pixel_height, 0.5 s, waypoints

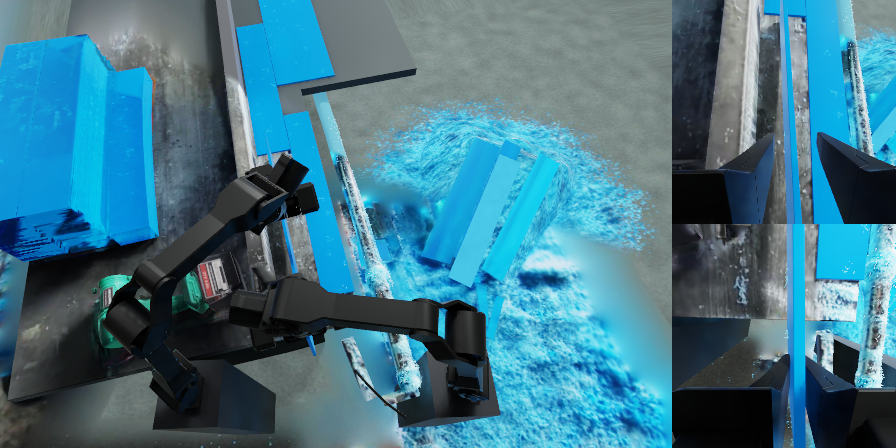R -81 797 205, -1 98 19, 97 -3 24, 5. L -151 764 462, -6 84 53, 97 -8 24, 32. Camera 953, -2 88 48, 100 2 0

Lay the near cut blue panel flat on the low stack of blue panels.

R304325155501500497495 L280208186500499501501
